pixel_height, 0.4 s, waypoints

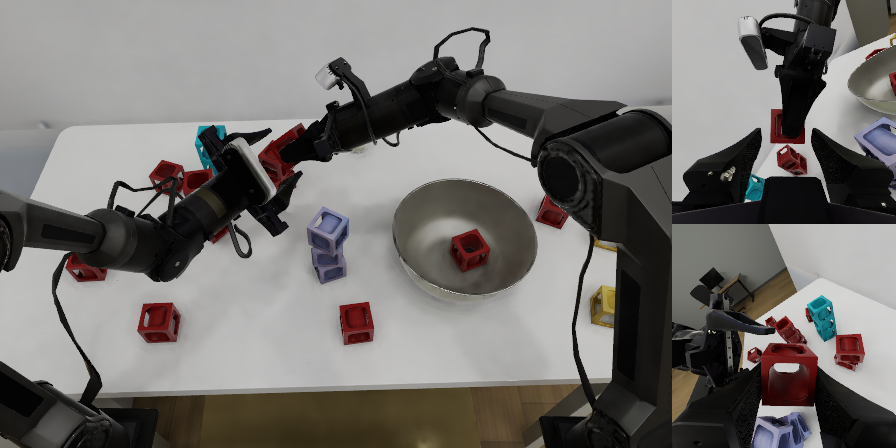R -68 497 501, -89 45 1, 25 48 84, 45. L -89 489 476, 56 17 81, 56 64 -52, 67. Camera 695, -1 81 59, 100 2 0

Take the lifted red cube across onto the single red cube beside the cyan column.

R295148198500500500475 L294147199499501501501
